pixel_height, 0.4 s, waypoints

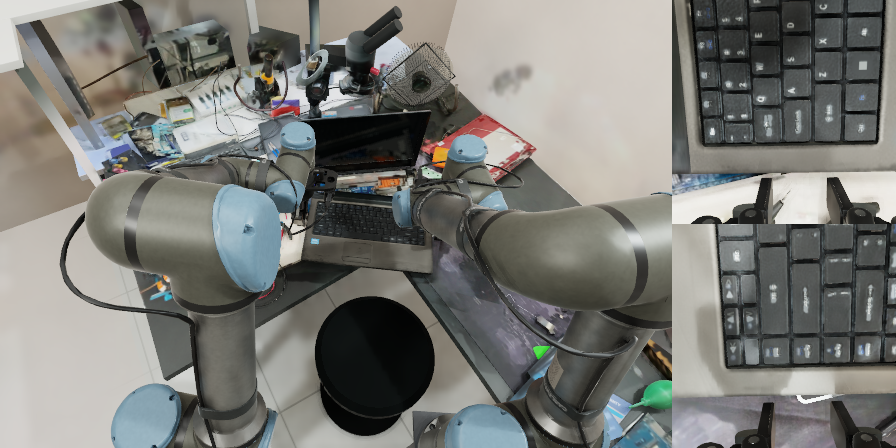R 294 932 617, 0 100 0, 11 0 99, 40. L -78 933 659, 0 100 1, -12 1 -99, 39. Camera 965, 1 83 56, 100 -2 0

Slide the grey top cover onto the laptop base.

R435231031500500500501 L304218030500500500501
